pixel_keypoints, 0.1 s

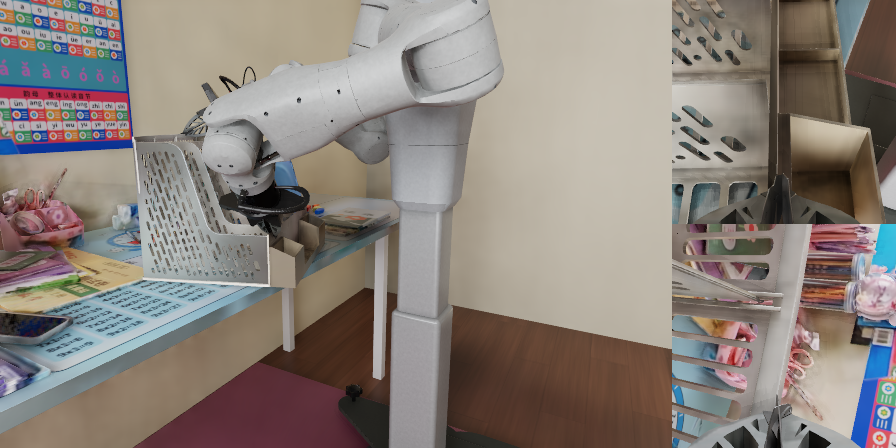R -342 -201 1016, -89 45 -1, -43 -87 -26, 0. L -118 16 859, 10 56 82, 99 3 -15, 4. Camera 306, 0 -97 -22

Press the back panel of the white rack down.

R396336501352380501347367501 L423454500443513501433513500
